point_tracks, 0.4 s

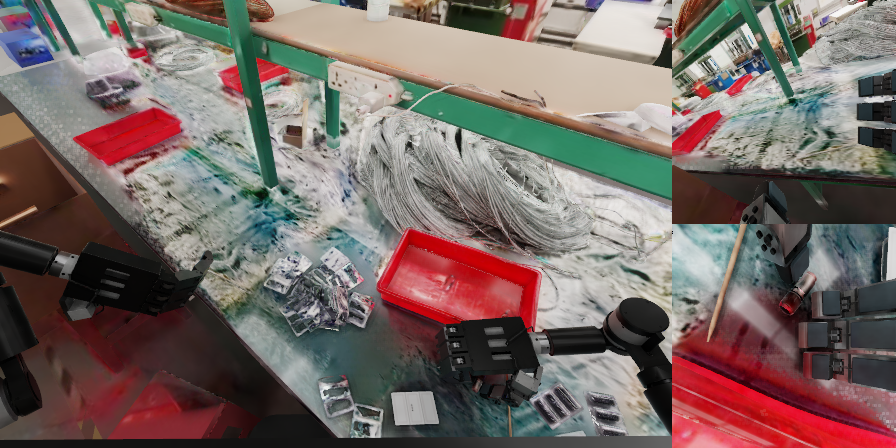R 305 360 713, 18 71 68, 75 34 -56, 18, tips -111 -70 127, -99 -98 117, -68 -107 119, -48 -129 116. L -417 96 707, -31 -39 87, 95 -20 24, 114, tips -111 41 144, -161 174 130, -136 197 129, -109 215 122. Base. Camera 768, -1 -69 -72
0: (479.1, 363.0, 0.632)
1: (464.2, 380.1, 0.724)
2: (481.1, 390.8, 0.703)
3: (-0.111, -0.070, 0.127)
4: (-0.099, -0.098, 0.117)
5: (-0.068, -0.107, 0.119)
6: (-0.048, -0.129, 0.116)
10: (134.1, 299.9, 0.603)
11: (179.6, 260.5, 0.723)
12: (113.3, 274.5, 0.691)
13: (-0.111, 0.041, 0.144)
14: (-0.161, 0.174, 0.130)
15: (-0.136, 0.197, 0.129)
16: (-0.109, 0.215, 0.122)
base: (0.000, 0.000, 0.000)

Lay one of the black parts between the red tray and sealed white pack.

0: (479.1, 362.5, 0.630)
1: (462.5, 378.7, 0.724)
2: (482.4, 391.2, 0.700)
3: (-0.111, -0.068, 0.129)
4: (-0.099, -0.099, 0.121)
5: (-0.070, -0.110, 0.122)
6: (-0.052, -0.136, 0.118)
10: (133.9, 299.8, 0.603)
11: (179.6, 260.5, 0.723)
12: (113.2, 274.5, 0.691)
13: (-0.112, 0.041, 0.144)
15: (-0.135, 0.196, 0.130)
base: (0.000, 0.000, -0.001)
